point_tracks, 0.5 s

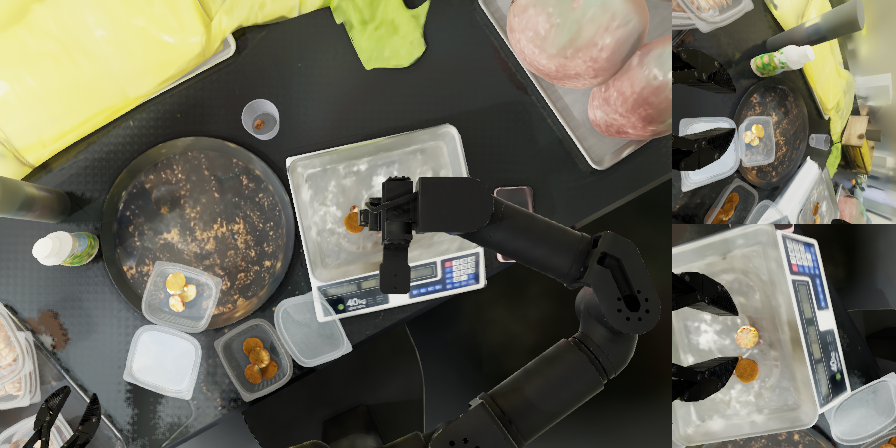R 94 -8 1220, 1 5 100, -100 -1 1, 51. L -453 306 1167, 22 -76 61, 96 27 -2, 43. Camera 1396, 0 -5 -100
0: (392.3, 215.7, 1.100)
1: (406.4, 219.9, 1.220)
2: (367.9, 219.6, 1.220)
10: (46.2, 464.1, 1.094)
11: (96.6, 402.3, 1.167)
12: (62.3, 392.6, 1.168)

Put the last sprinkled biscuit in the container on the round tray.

0: (390.5, 218.2, 1.127)
1: (404.5, 221.0, 1.246)
2: (366.6, 224.3, 1.246)
10: (46.2, 464.1, 1.094)
11: (96.6, 402.3, 1.167)
12: (62.1, 392.5, 1.168)
